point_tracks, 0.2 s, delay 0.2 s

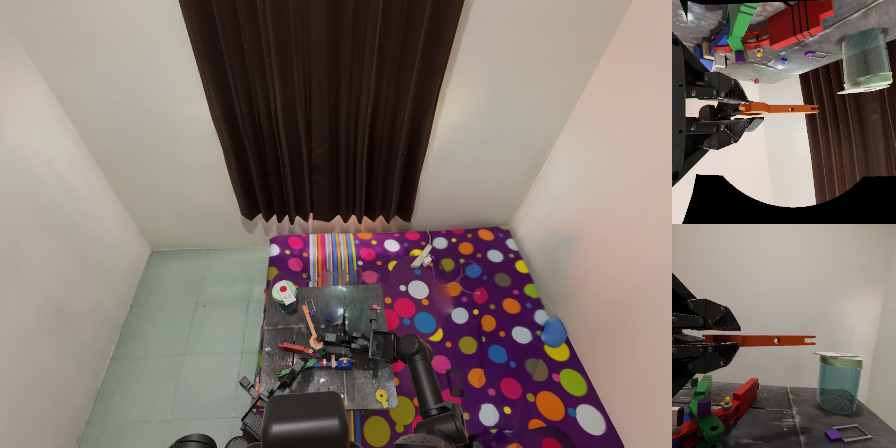R -56 407 1216, -99 -9 12, 4 57 82, 16. L -106 455 1169, 53 -63 57, 12 -61 -78, 24. Camera 1335, 2 -65 -76
0: (353.8, 343.4, 1.202)
1: (319.8, 337.3, 1.202)
2: (320.6, 340.3, 1.231)
10: (282.9, 389.3, 1.101)
11: (305.1, 355.7, 1.152)
12: (304.5, 359.6, 1.186)

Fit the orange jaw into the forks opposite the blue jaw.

0: (360.5, 333.9, 1.216)
1: (327.0, 338.0, 1.225)
2: (328.2, 337.7, 1.244)
10: (272.0, 383.7, 1.113)
11: (302.5, 358.8, 1.160)
12: (298.2, 360.2, 1.200)
